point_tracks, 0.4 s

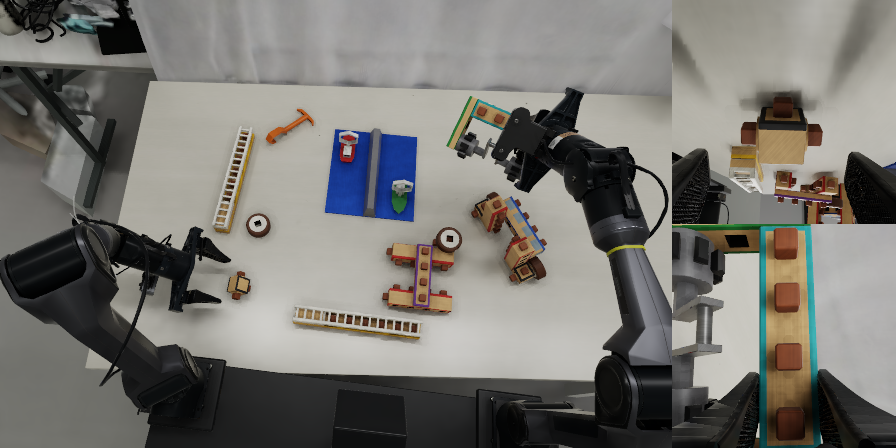R 322 -154 776, 0 -40 92, 34 -86 -38, 31. L -234 110 919, 69 36 62, 12 -91 39, 78. Camera 950, 2 -39 -92
0: (561.2, 150.1, 0.666)
1: (521.6, 145.7, 0.785)
2: (536.9, 117.0, 0.766)
10: (161.6, 260.3, 0.845)
11: (223.2, 256.2, 0.938)
12: (212.2, 303.5, 0.900)

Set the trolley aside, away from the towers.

0: (597.9, 139.9, 0.665)
1: (557.7, 121.2, 0.774)
2: (567.8, 112.2, 0.766)
10: (161.8, 260.2, 0.845)
11: (223.4, 256.1, 0.939)
12: (212.3, 303.7, 0.900)
